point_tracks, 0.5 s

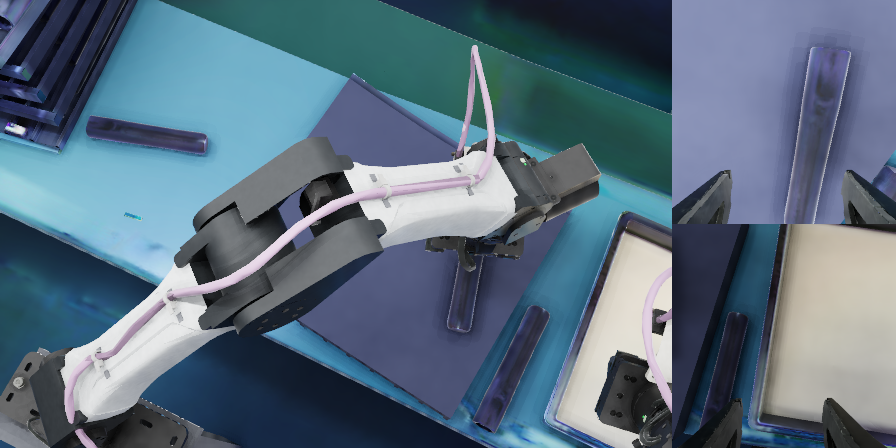R 322 159 746, 14 -18 97, 96 28 -9, 41. L 160 9 866, 0 11 99, 100 10 -1, 56. Camera 959, 0 -33 -94
0: (673.3, 424.1, 0.629)
1: (608.2, 363.9, 0.748)
2: (664.8, 381.1, 0.743)
10: (485.3, 219.7, 0.747)
11: (495.5, 234.4, 0.866)
12: (434.6, 228.5, 0.867)

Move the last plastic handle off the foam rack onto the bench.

0: (673.4, 423.9, 0.629)
1: (608.0, 363.8, 0.748)
2: (664.7, 381.1, 0.743)
10: (504.0, 228.3, 0.740)
11: (514.6, 246.8, 0.856)
12: (453.6, 235.3, 0.861)
